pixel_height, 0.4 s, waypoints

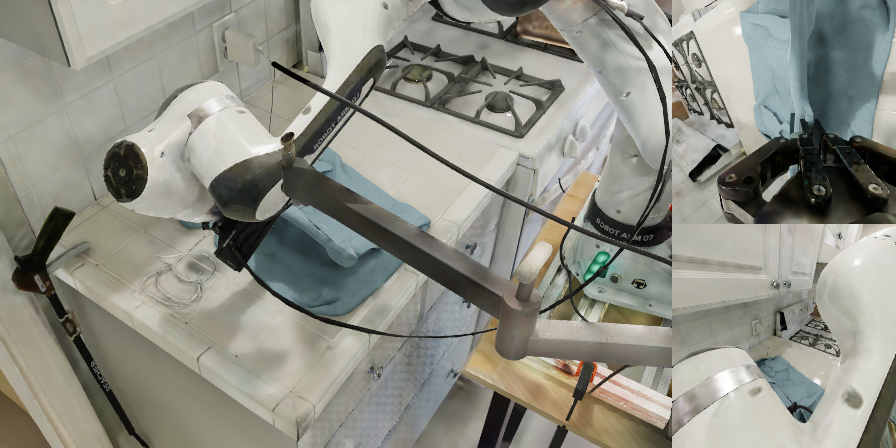R -115 697 771, 35 70 62, -57 68 -46, 9. Camera 864, 0 69 72, 100 0 0

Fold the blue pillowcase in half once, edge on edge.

R254243104496503496491
